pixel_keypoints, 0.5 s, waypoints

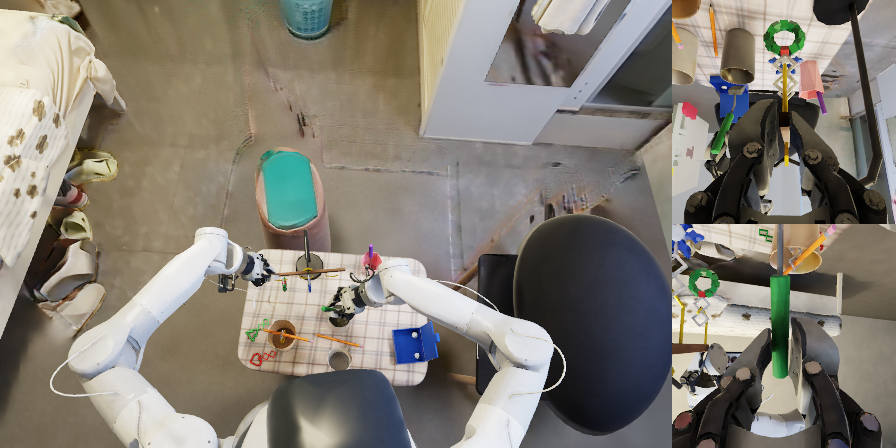R -16 239 1214, -67 40 63, 21 91 -36, 13. L -184 146 1238, 49 33 81, -8 -90 42, 8. Camera 1433, 2 -42 -91

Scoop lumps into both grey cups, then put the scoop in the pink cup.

R528611495498623497499634501 L409559500436571499437581501
